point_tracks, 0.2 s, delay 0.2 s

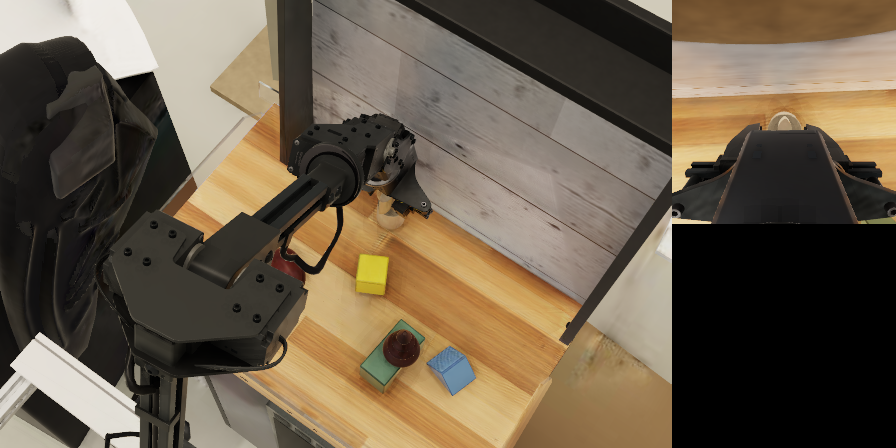R 51 -29 890, 17 23 96, 78 56 -27, 33. Camera 853, 0 -43 -90
0: (372.6, 157.1, 0.775)
1: (367.7, 179.1, 0.897)
2: (411.6, 209.4, 0.882)

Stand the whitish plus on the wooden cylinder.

0: (374.7, 159.7, 0.779)
1: (377.6, 186.5, 0.899)
2: (405.3, 205.3, 0.890)
